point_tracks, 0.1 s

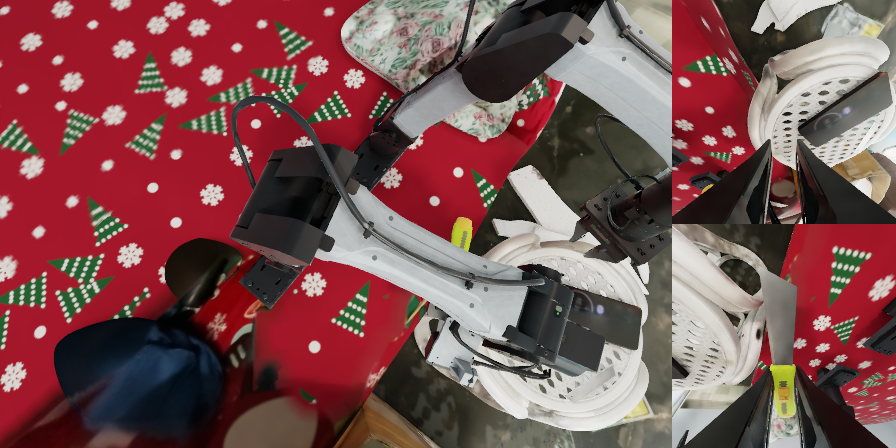R 184 109 580, 4 4 100, -96 -28 5, 24. L 391 31 576, -4 37 93, 54 79 -29, 27. Camera 1110, 0 -24 -97
0: (478.5, 307.2, 0.460)
1: (465.9, 297.4, 0.579)
2: (438.6, 289.1, 0.581)
10: (648.2, 212.8, 0.465)
11: (596.1, 255.7, 0.569)
12: (573.8, 231.7, 0.583)

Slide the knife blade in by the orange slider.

0: (504.9, 343.7, 0.455)
1: (484.5, 327.9, 0.573)
2: (473.5, 320.0, 0.575)
10: (632.4, 233.2, 0.458)
11: (580.7, 276.9, 0.559)
12: (555.7, 254.7, 0.571)
